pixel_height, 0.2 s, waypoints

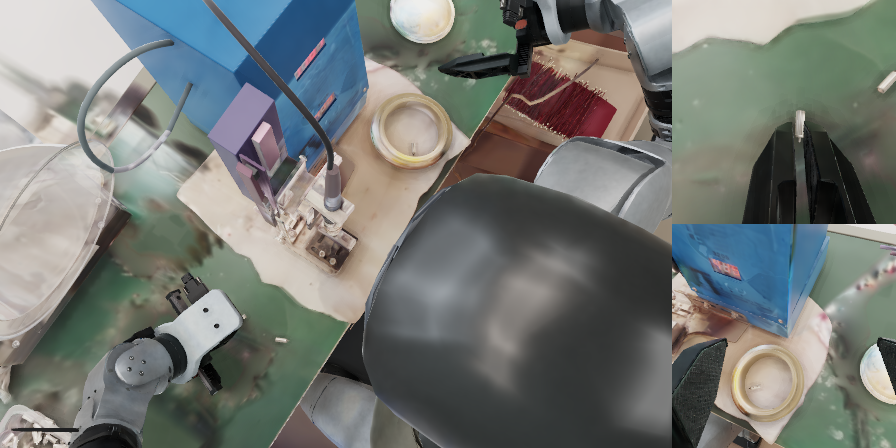R 122 523 318, -80 59 14, 20 4 98, 82. L -122 705 33, 48 80 36, 60 0 -80, 4. Camera 718, 0 98 22, 100 0 0

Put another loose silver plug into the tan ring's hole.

R455032194 L254314038516492491496
